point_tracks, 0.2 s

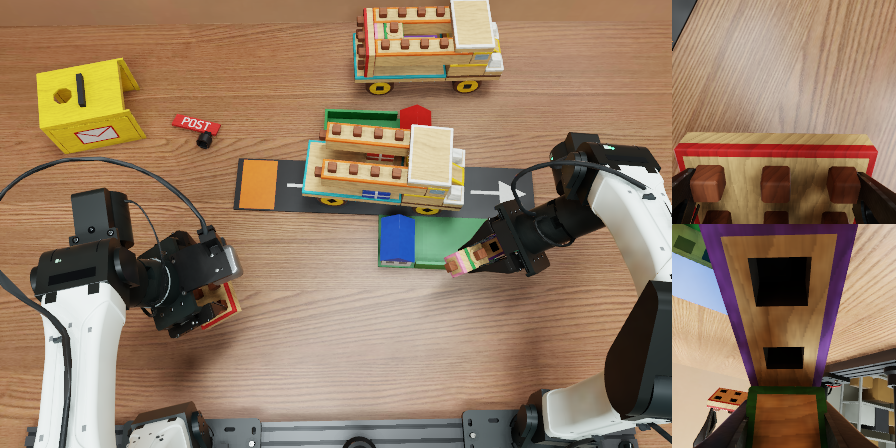R 193 49 805, -70 39 59, 39 91 -15, 31. L -175 84 779, 44 11 89, 38 88 -29, 77. Camera 908, 1 -34 -94
0: (549.6, 225.1, 0.734)
1: (464.1, 241.7, 0.809)
2: (479.1, 274.5, 0.801)
10: (144.9, 283.2, 0.672)
11: (220.5, 317.0, 0.765)
12: (198.7, 253.2, 0.794)

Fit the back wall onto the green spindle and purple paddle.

0: (538.8, 228.1, 0.731)
1: (451.5, 244.0, 0.796)
2: (460.1, 269.8, 0.789)
10: (164.4, 283.8, 0.662)
11: (243.8, 309.6, 0.752)
12: (223.1, 254.2, 0.777)
